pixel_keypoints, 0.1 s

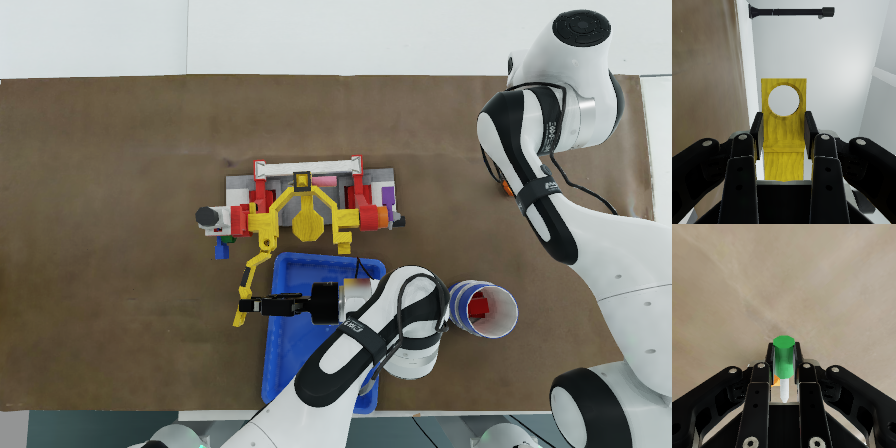R 364 -186 803, 12 21 97, 70 -72 6, 20. L -156 143 651, -100 1 1, -1 -12 -99, 36. Camera 858, 0 -12 -99

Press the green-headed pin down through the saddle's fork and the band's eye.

R706325404669375420675365421 L480618500412619528415618473
